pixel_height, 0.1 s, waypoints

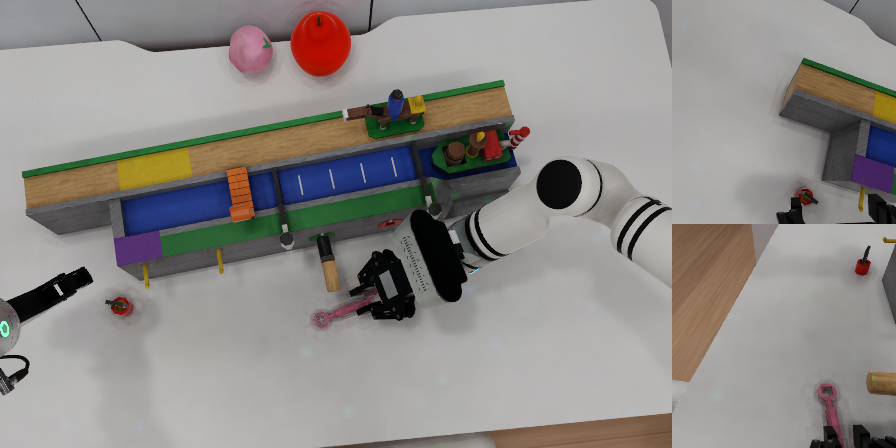R 36 896 132, -61 76 -22, -34 0 94, 20. L -302 750 116, 2 94 34, 85 -19 49, 62. Camera 932, 0 97 25, 100 0 0

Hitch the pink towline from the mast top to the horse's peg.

R361303030500500500499 L055294182500500500501
